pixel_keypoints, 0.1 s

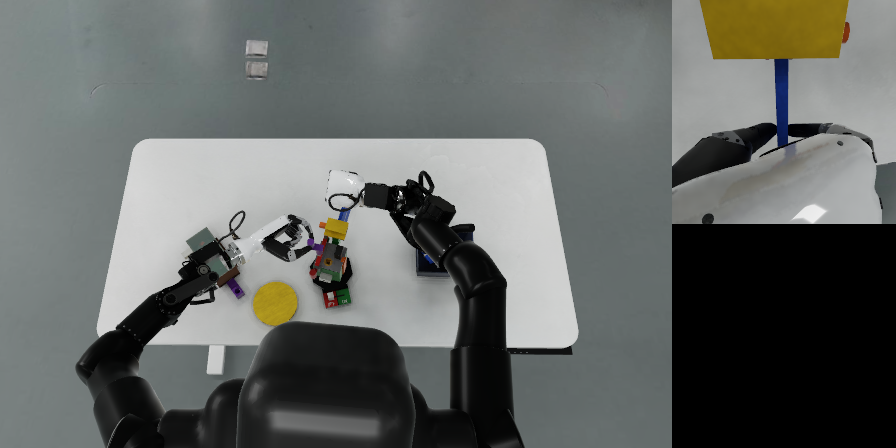R 25 -58 1212, 6 21 98, -96 -26 12, 7, tips -20 121 199, -21 156 219, -32 110 174, -53 115 167, -72 125 156. L -55 41 1072, 96 22 -19, 28 -87 42, 13, tips 30 117 189, 33 168 199, 39 126 149, 60 131 142, 82 135 135. Camera 1221, -2 -40 -92

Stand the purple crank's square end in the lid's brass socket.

R508445500513466500506464500t500499500i500500500m500500500r500500500 L426511501478522497475534502t500500500i500501500
